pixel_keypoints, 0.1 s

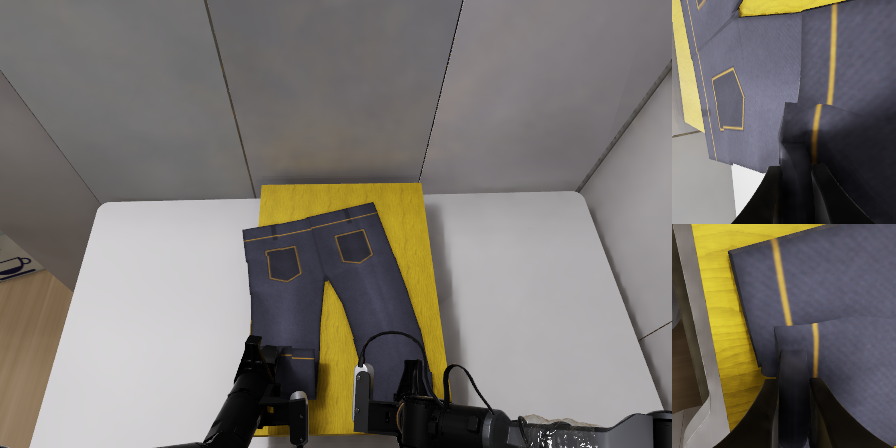R 117 314 783, 4 32 95, 4 -95 31, 12. L -109 220 791, 18 -37 91, -2 92 38, 12. Camera 941, 0 -53 -85

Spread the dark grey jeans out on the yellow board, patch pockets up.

R578790500570792502570772497 L413759506437689501436674506
